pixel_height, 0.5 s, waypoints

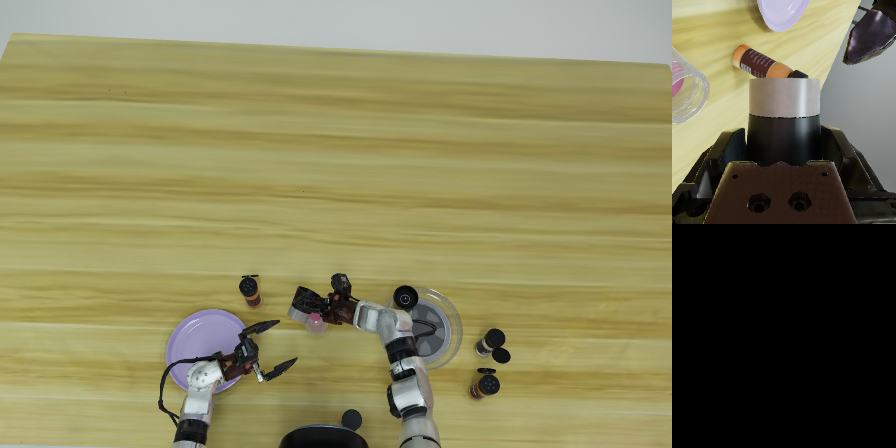R -46 1066 339, -84 42 35, -51 -83 -21, 52. L -88 1053 248, 88 10 46, -46 1 89, 78. Camera 1218, 2 90 44, 100 -2 0

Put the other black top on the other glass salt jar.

R305298152528485467459 L284343164500500501501
